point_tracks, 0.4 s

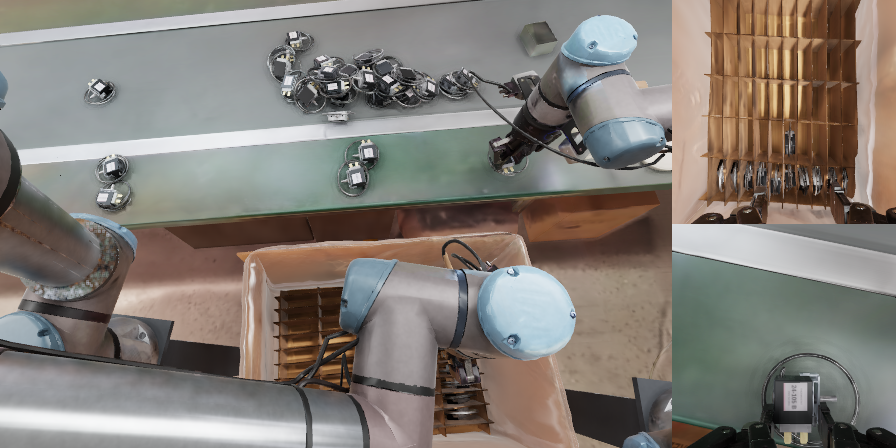R 368 -136 754, 5 35 93, 97 -25 5, 38. L 180 183 581, 7 36 93, -12 -92 37, 52. Camera 737, -6 -36 -93
0: (534.7, 126.5, 0.642)
1: (494.8, 164.1, 0.752)
2: (520.5, 157.4, 0.755)
10: (464.3, 328.6, 0.470)
11: (439.8, 312.3, 0.594)
12: (450.1, 357.8, 0.568)

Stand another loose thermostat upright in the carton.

0: (524.3, 111.7, 0.588)
1: (480.3, 152.3, 0.696)
2: (488.0, 149.5, 0.702)
10: (446.2, 247.0, 0.381)
11: (430.3, 250.7, 0.505)
12: (462.8, 293.2, 0.473)
